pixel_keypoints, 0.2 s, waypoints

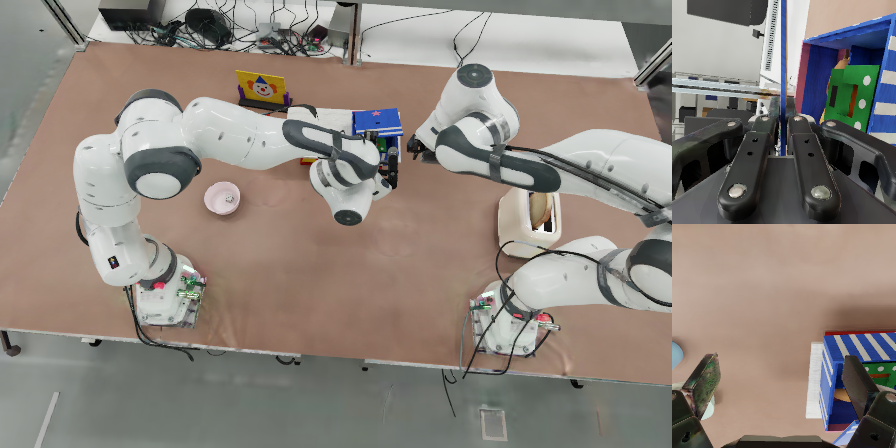R 267 -188 1074, -2 30 95, -100 -6 0, 85. L 114 -266 1135, 25 -72 65, 11 68 72, 4. Camera 1190, 2 -40 -92

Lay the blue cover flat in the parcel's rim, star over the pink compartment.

R605369500 L531406503539373499538367505
